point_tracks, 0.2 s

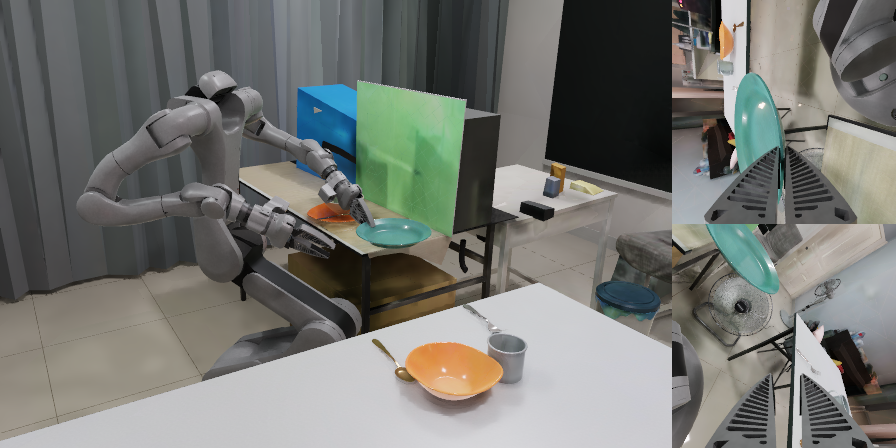R -25 72 1712, 90 41 12, 37 -60 -71, 35. L 119 5 2074, 54 72 -43, -33 65 68, 6. Camera 801, 0 -94 -34
0: (288.6, 232.1, 1.698)
1: (323.8, 254.9, 1.732)
2: (330.7, 243.9, 1.692)
10: (351.4, 200.7, 2.126)
11: (369.3, 227.8, 2.083)
12: (372.1, 222.9, 2.065)

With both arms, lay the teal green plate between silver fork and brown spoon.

0: (295.6, 231.4, 1.713)
1: (329.2, 255.4, 1.749)
2: (337.6, 242.4, 1.716)
10: (357.5, 203.3, 2.069)
11: (373.4, 231.5, 2.017)
12: (375.4, 227.7, 2.003)
